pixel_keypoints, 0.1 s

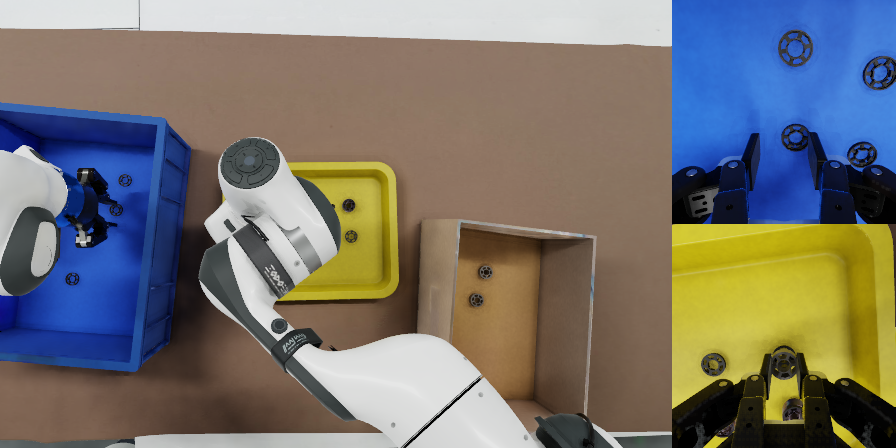R -119 21 824, -6 27 96, -99 -12 -3, 25. L -430 -20 820, -4 10 99, -3 -99 10, 40. Camera 862, 4 -8 -100

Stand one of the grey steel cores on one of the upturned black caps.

R434490513445517511435515512 L244465516279457513278499515
